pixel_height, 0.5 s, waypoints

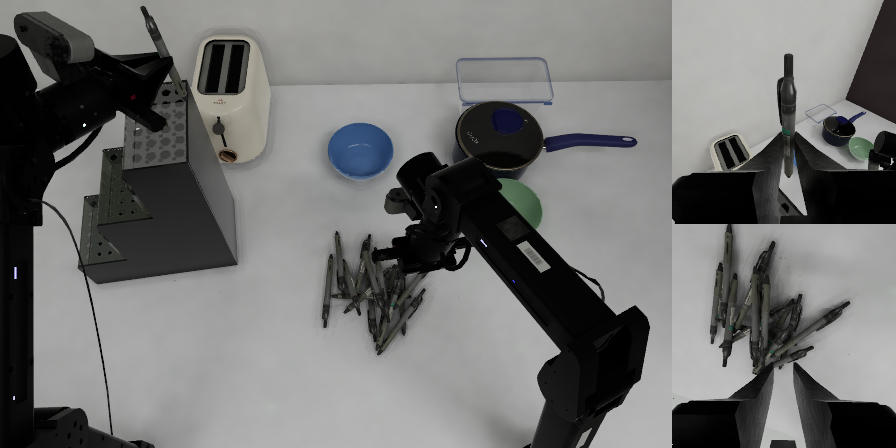R 113 796 309, -17 98 -8, 96 19 23, 18. L -207 456 434, 60 24 76, 79 -7 -60, 10. Camera 902, -1 90 44, 100 1 0

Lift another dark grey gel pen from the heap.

R415277083486552486499 L147058430505504506490
